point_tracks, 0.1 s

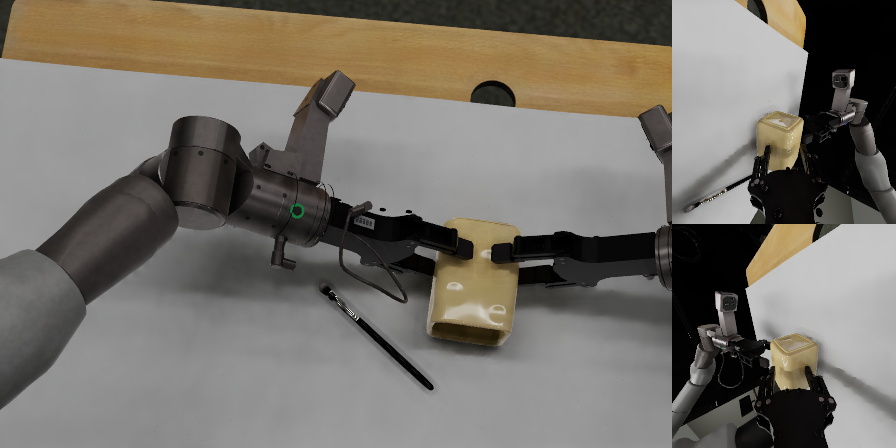R 175 40 1045, -87 10 49, 49 38 78, 54. L 102 32 1047, 86 28 42, 49 -29 -82, 56. Camera 1087, 0 -28 -96
0: (641.9, 254.3, 0.986)
1: (503.1, 251.5, 1.016)
2: (530.5, 278.4, 1.074)
10: (333.7, 223.4, 0.996)
11: (464.0, 246.9, 1.016)
12: (419.1, 267.5, 1.078)

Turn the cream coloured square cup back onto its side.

0: (637.6, 252.2, 0.986)
1: (498.9, 249.1, 1.015)
2: (525.5, 275.9, 1.073)
10: (334.7, 223.2, 0.997)
11: (464.9, 246.3, 1.016)
12: (420.5, 267.0, 1.078)
